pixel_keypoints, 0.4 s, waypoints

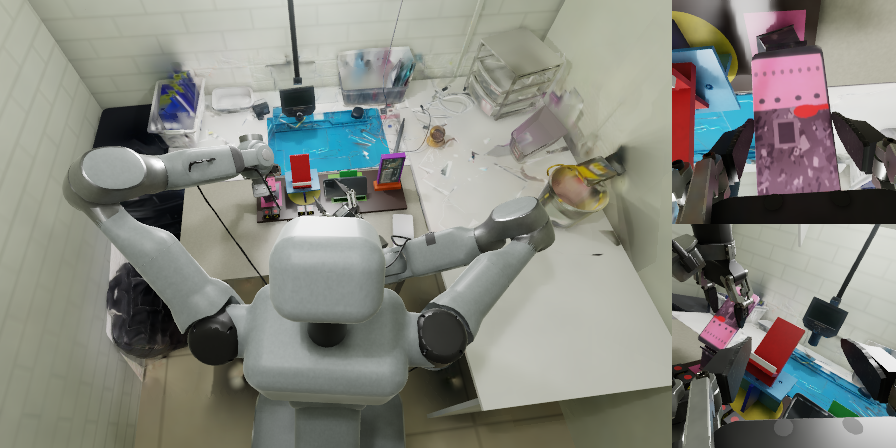R -32 -102 1144, -58 -74 33, 77 -63 -7, 79. L -234 -161 1242, -10 -3 99, -99 12 -10, 66. Camera 1140, 1 -50 -87

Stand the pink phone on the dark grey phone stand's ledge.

R513493500476466500503432500 L426424510422428510435426507
